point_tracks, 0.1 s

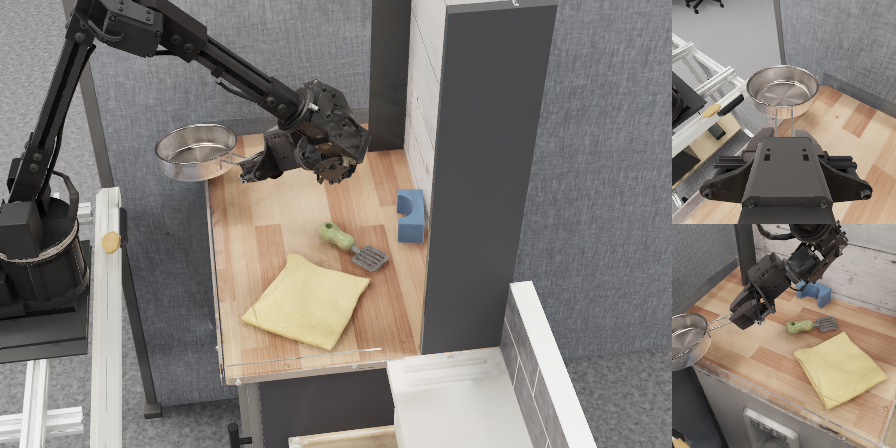R -91 -67 1174, -66 9 75, 64 -46 62, 19. Camera 837, 0 -73 -68
0: (324.5, 150.2, 1.084)
1: (243.9, 172.4, 1.162)
2: (267.8, 157.9, 1.186)

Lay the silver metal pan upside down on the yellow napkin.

0: (322.7, 100.7, 1.082)
1: (241.1, 162.9, 1.134)
2: (252.5, 155.1, 1.157)
